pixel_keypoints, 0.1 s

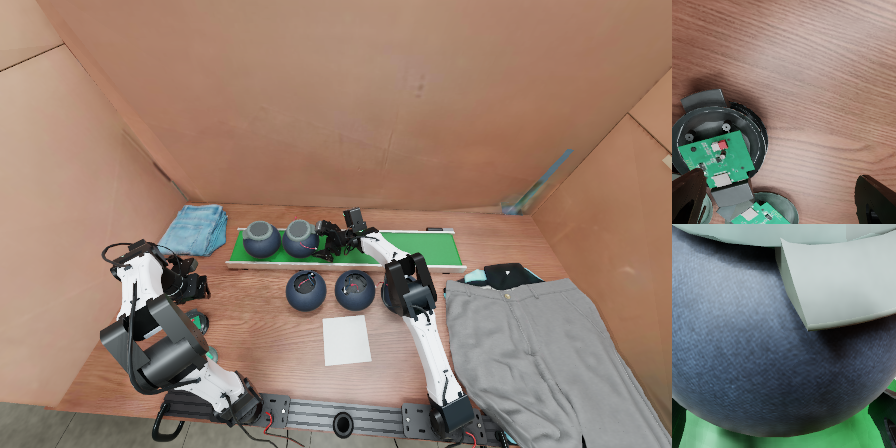R -70 74 949, -86 18 47, 13 -82 56, 94. L -420 219 756, 8 54 84, 97 -22 5, 75. Camera 850, -1 -65 -76

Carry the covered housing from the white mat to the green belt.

R503526500473556493477517497 L330601493368619492338634478
